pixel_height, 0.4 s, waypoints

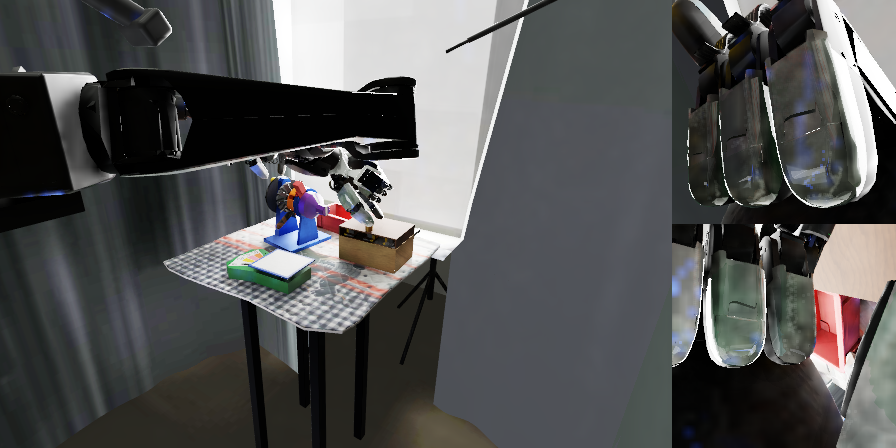R 84 300 800, -3 100 2, -52 0 -85, 34, tips 52 102 66, 58 46 74, 21 78 1, 33 77 -15, 45 76 -30. L -166 247 1002, 51 70 -50, 72 -2 70, 33, tips 30 -108 68, 31 -53 77, 12 -85 1, 27 -83 -11, 43 -81 -24. Camera 416, 0 37 93, 100 0 0

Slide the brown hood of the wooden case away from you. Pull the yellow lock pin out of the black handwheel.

R370228090498502496466t500491498i499509497 L278182146499501503467t500508498i500492497
